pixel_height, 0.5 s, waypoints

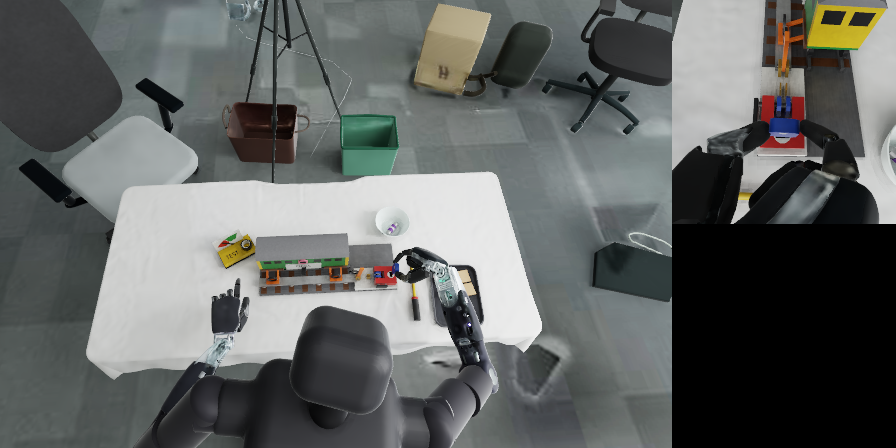R 200 1079 411, -66 75 1, -6 -6 100, 25, tips 17 17 127, 21 73 147, 6 39 86, -11 34 83, -29 33 81. L -252 1035 325, -7 55 83, -16 -83 53, 55, tips -35 -3 127, -37 80 145, -11 34 85, 6 36 82, 22 39 80. Camera 1197, 1 89 46, 100 -2 0

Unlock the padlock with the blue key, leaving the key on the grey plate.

R396267114499501500475t500500500 L240290161500501500505t500501500i500500500r500500500
